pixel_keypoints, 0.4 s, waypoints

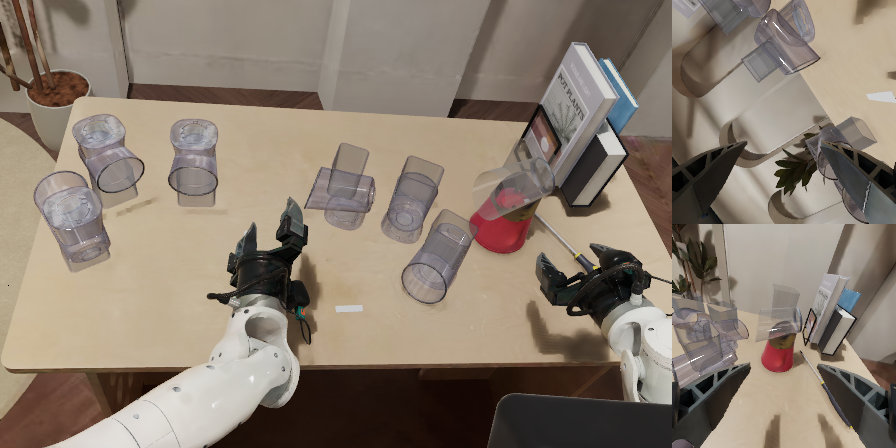R 360 45 916, -16 -50 85, 98 -17 8, 85. L -105 -13 909, 0 -80 60, -68 44 58, 83. Camera 851, 14 -62 -77

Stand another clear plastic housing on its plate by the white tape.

R772613500 L382622472378552488386485466
